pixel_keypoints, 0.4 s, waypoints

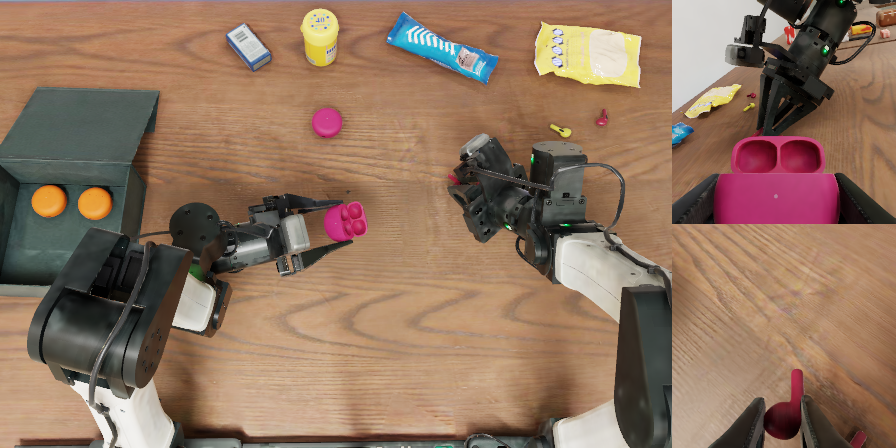R 180 -54 914, -49 -32 81, 76 -61 23, 17. L 3 0 814, 97 -22 10, 24 97 -10, 49. Camera 906, 1 -33 -94

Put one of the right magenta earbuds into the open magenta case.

R686436379616439406624408397 L412531500507534501497466500
